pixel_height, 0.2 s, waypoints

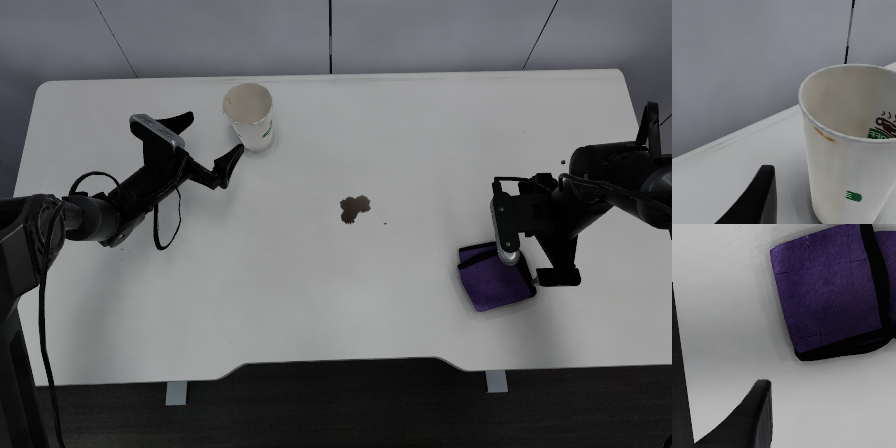R 280 688 239, -1 100 -2, -5 1 100, 100. L -204 728 444, 56 25 79, 82 -2 -57, 99. Camera 858, 0 93 37, 100 0 0

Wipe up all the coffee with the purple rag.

R529244161500490499500 L213135130500500500501
